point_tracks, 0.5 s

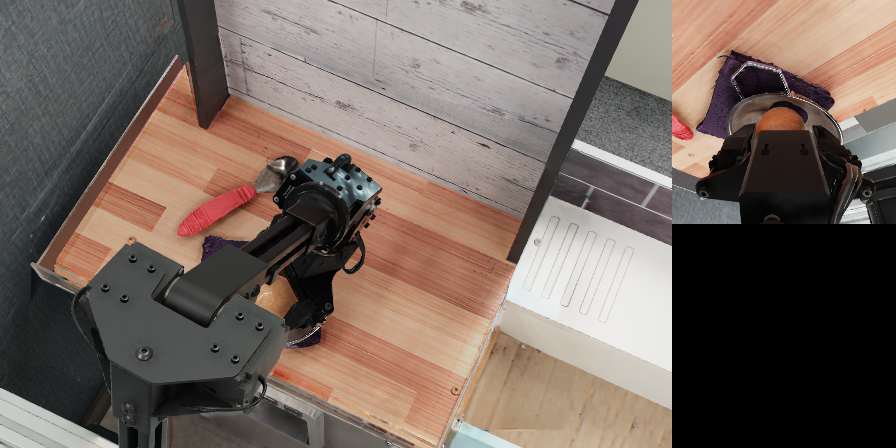R -49 61 868, -39 55 74, 45 82 -37, 49. Camera 869, 0 -41 -91
0: (333.2, 218.6, 0.780)
1: (264.5, 260.5, 0.881)
2: (297.5, 325.8, 0.856)

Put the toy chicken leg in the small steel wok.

0: (347.9, 178.6, 0.732)
1: (274.6, 226.8, 0.834)
2: (309.6, 295.9, 0.808)
